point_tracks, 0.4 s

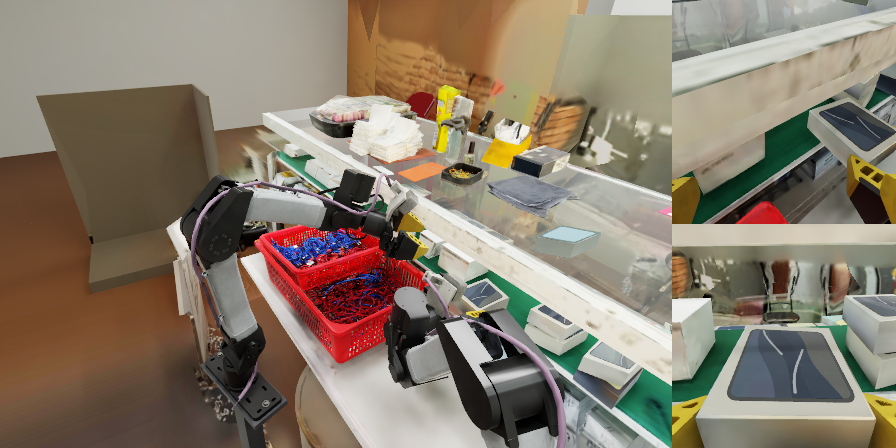R 272 166 777, 89 -25 38, 45 43 -78, 70. L 189 31 838, 95 30 3, -12 46 -88, 93. Camera 579, 0 -87 -49
0: (420.7, 324.5, 0.732)
1: (452.1, 291.7, 0.812)
2: (483.7, 317.8, 0.742)
10: (369.6, 221.8, 0.835)
11: (422.8, 251.1, 0.788)
12: (418.8, 226.1, 0.887)

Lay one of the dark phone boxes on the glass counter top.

0: (438.2, 314.8, 0.758)
1: (473.6, 288.2, 0.822)
2: (490.8, 301.7, 0.785)
10: (368.8, 219.6, 0.831)
11: (422.5, 248.3, 0.784)
12: (418.5, 222.8, 0.884)
